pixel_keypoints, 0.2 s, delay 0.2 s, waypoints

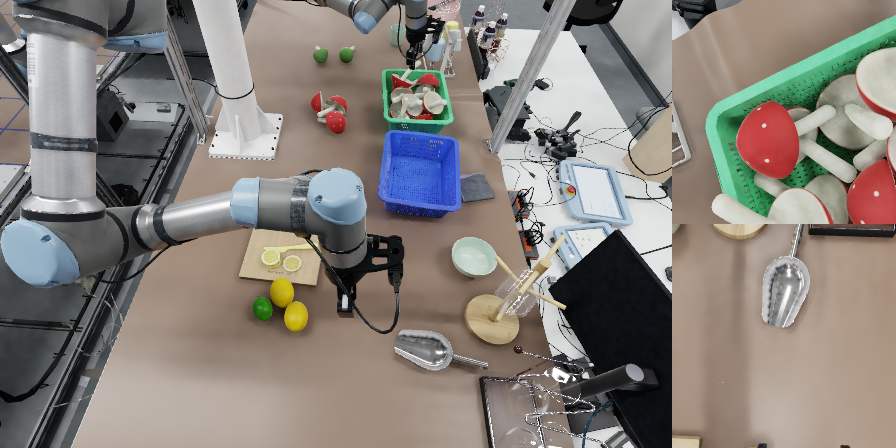R 27 151 725, 8 62 78, -7 78 -62, 52. L 320 -651 1442, 20 38 90, -40 87 -28, 87. Camera 1011, 1 -58 -82

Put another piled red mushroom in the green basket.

R510565500514586502511639497 L544263497534311502557287492
